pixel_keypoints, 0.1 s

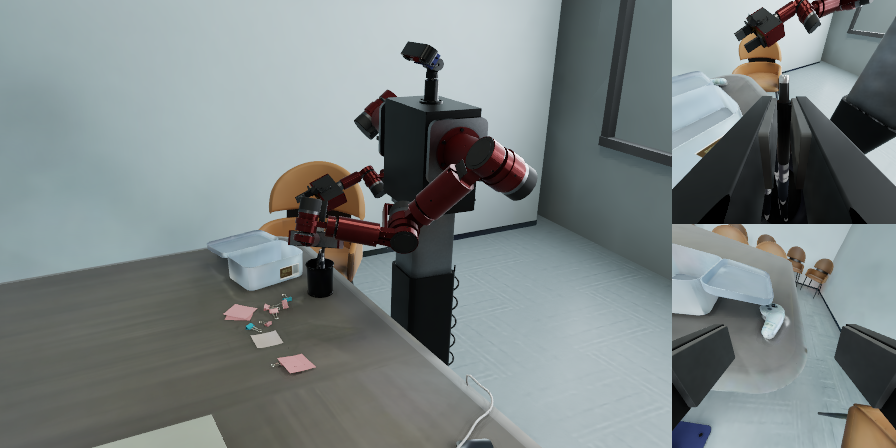R -121 -71 2383, -87 47 -16, -43 -55 71, 78. L -40 49 1955, 16 4 99, 98 6 -16, 9. Camera 890, 0 -94 -34

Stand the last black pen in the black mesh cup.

L480529502491529502485529502
